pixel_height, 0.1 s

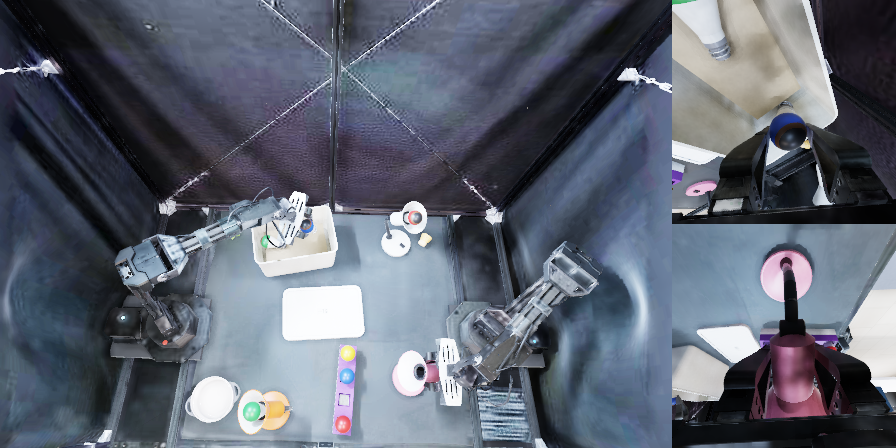R 257 1061 87, -38 92 3, -4 1 -100, 34. L -60 1056 506, 33 92 21, 29 -31 90, 39. Camera 1230, 2 90 44, 100 -3 0

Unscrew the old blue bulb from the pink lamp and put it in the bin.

R424373169500500500466 L307229157499500501461
